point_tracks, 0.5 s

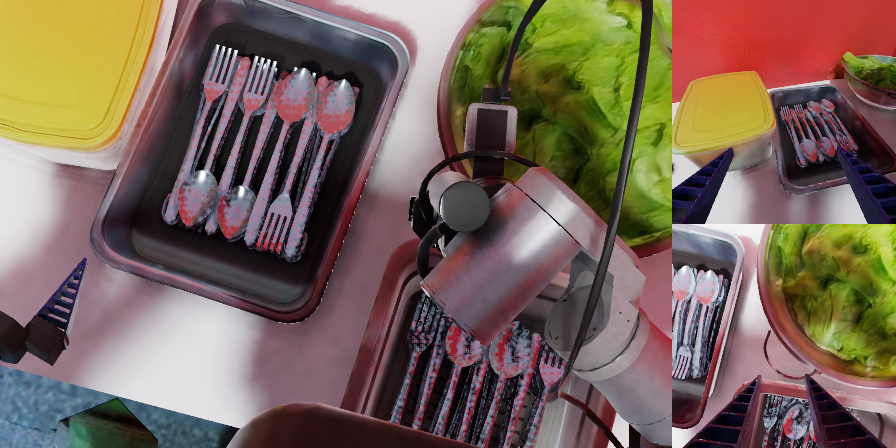R 133 -13 981, 2 -19 98, 100 8 -1, 46. L -280 14 918, 48 -76 45, 87 48 -12, 103. Camera 1130, 0 -21 -98
0: (486.5, 234.6, 0.864)
1: (437.6, 208.1, 0.982)
2: (504.2, 213.4, 0.981)
10: (-52.5, 344.8, 0.864)
11: (88.6, 272.0, 0.911)
12: (-22.9, 207.5, 0.925)

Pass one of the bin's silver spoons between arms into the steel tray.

0: (451.2, 272.0, 0.869)
1: (420.4, 258.5, 0.992)
2: (485.7, 266.6, 0.984)
